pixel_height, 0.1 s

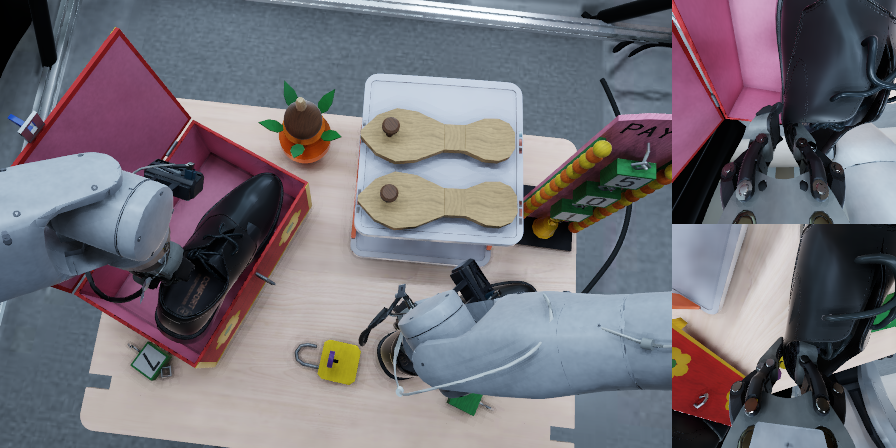R 114 870 49, -5 99 14, 55 14 -83, 7. L -227 743 116, -5 99 -9, 95 2 -31, 6. Camera 943, 0 97 24, 100 0 0

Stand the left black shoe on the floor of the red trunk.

R409328069500500500493 L175282167504499497494
